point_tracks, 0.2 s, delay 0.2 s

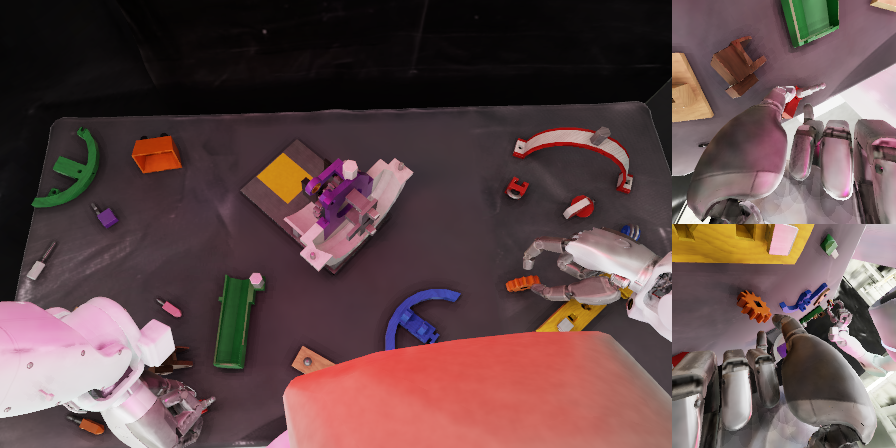R 315 85 757, -58 38 72, 16 92 -35, 25, tips -46 -78 198, -44 -110 198, -25 -78 96, -5 -81 91, 14 -87 81. L -213 276 711, 47 14 87, 38 86 -34, 26, tips -46 77 195, -45 111 195, -26 76 99, -5 79 94, 13 84 84. Camera 803, 0 -37 -93
0: (608.1, 252.0, 0.671)
1: (529.2, 263.7, 0.765)
2: (537.6, 290.6, 0.749)
3: (-0.046, -0.078, 0.198)
4: (-0.044, -0.110, 0.198)
5: (-0.025, -0.078, 0.096)
6: (-0.005, -0.081, 0.091)
7: (0.014, -0.087, 0.081)
10: (125.6, 427.3, 0.606)
11: (198.2, 423.7, 0.703)
12: (189.7, 393.1, 0.719)
13: (-0.046, 0.077, 0.195)
14: (-0.045, 0.111, 0.195)
15: (-0.026, 0.076, 0.099)
16: (-0.005, 0.079, 0.094)
17: (0.013, 0.084, 0.084)

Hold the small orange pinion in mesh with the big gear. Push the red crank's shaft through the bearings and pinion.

0: (604.0, 254.7, 0.678)
1: (530.2, 266.0, 0.779)
2: (538.5, 292.4, 0.763)
10: (128.3, 427.7, 0.622)
11: (199.2, 425.1, 0.719)
12: (190.3, 393.2, 0.736)
